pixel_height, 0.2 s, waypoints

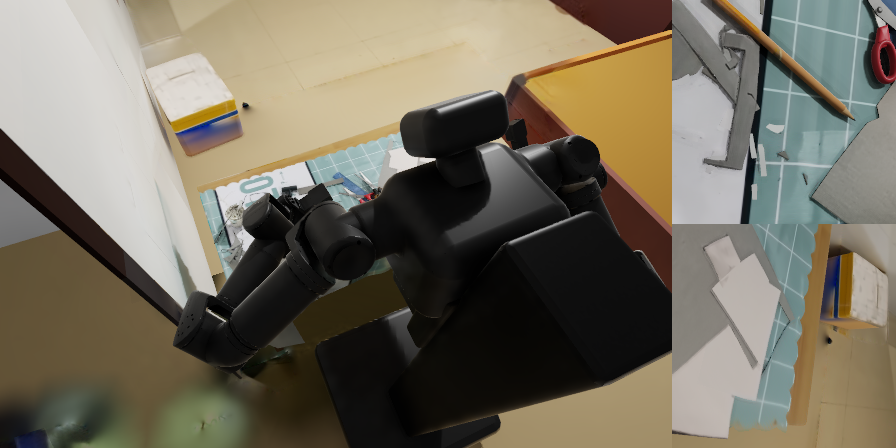R 418 857 752, -51 58 63, 79 1 62, 107. L -64 940 544, 38 90 20, 46 0 -89, 1. Camera 1006, 0 85 53, 100 0 0

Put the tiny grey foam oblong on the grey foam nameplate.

L314235068501500500499
